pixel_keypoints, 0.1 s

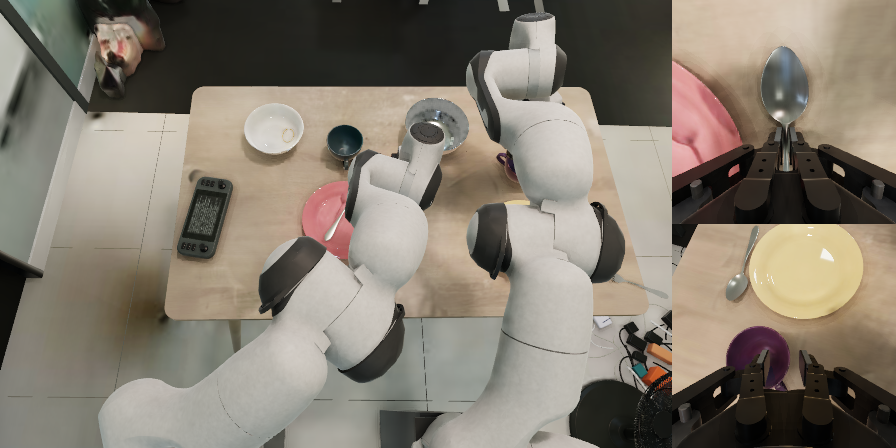R 459 -186 1118, 19 69 70, -94 32 -6, 32. L 175 -28 1171, -2 47 88, 100 2 1, 6. Camera 1094, 2 -38 -92

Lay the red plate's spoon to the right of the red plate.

R686327500692384500671395500 L574448500569485500562484501
